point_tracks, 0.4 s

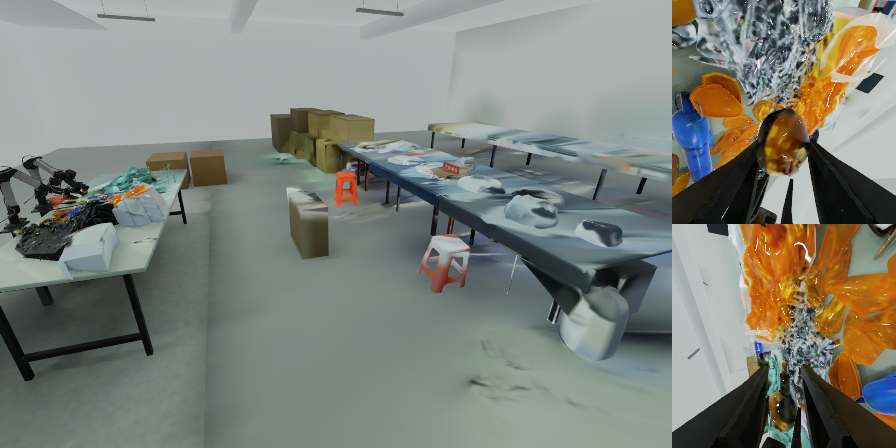R -2246 -249 2837, 88 25 40, -36 90 23, 33. L -2256 -283 2930, 79 62 6, 62 -78 -10, 46. Camera 1052, 0 -92 -39
0: (60.7, 191.3, 2.788)
1: (78.1, 192.5, 2.831)
2: (77.0, 198.1, 2.843)
10: (73.5, 184.1, 2.923)
11: (86.6, 189.6, 2.926)
12: (82.6, 195.4, 2.933)

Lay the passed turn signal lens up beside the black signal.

0: (49.0, 194.4, 2.684)
1: (66.6, 199.8, 2.735)
2: (64.1, 204.0, 2.740)
10: (71.7, 182.6, 2.965)
11: (78.9, 193.2, 2.958)
12: (77.7, 194.3, 2.965)
